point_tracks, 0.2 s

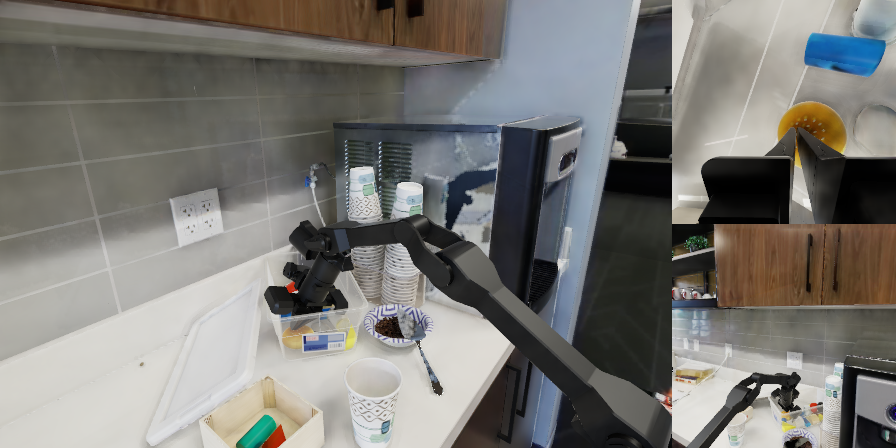R -90 222 831, -44 82 37, 78 14 61, 2. Camera 513, -4 -95 -32
0: (318.2, 283.8, 0.786)
1: (290.7, 325.4, 0.824)
2: (299.3, 325.2, 0.837)

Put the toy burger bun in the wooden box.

0: (318.1, 283.5, 0.794)
1: (290.4, 323.5, 0.835)
2: (299.1, 322.3, 0.851)
